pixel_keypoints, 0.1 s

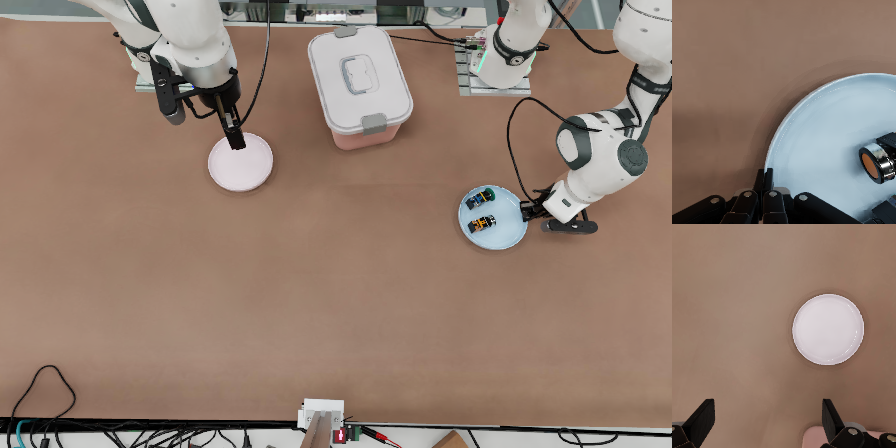R -202 -190 806, -1 34 94, -31 -89 32, 89. L 521 -19 1094, -12 32 94, -99 -5 -11, 3. Camera 1056, 0 -33 -94

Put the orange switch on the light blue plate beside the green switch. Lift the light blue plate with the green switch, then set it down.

L717465505687490506692490505
